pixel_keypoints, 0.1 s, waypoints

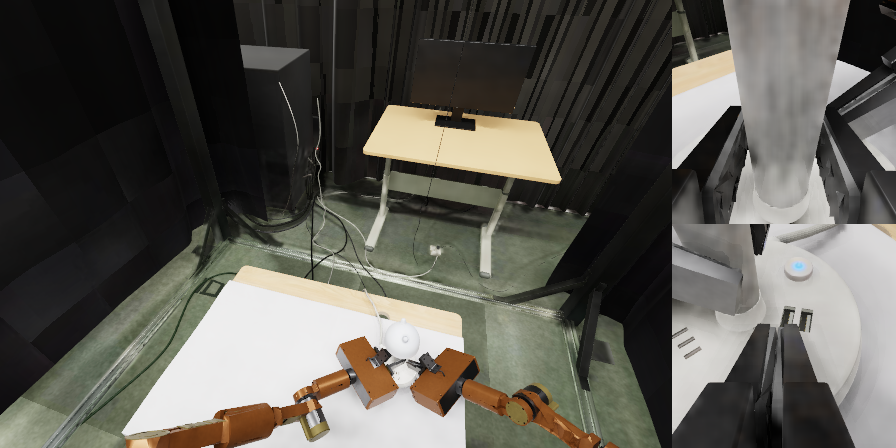R 205 379 862, -54 5 84, 75 -43 51, 0. L 166 360 863, 84 -8 53, 48 57 -67, 21. Base. Camera 891, 1 -77 -64

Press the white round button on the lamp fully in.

R611734501573713501578706501 L526720501563704511559695494 B500500500
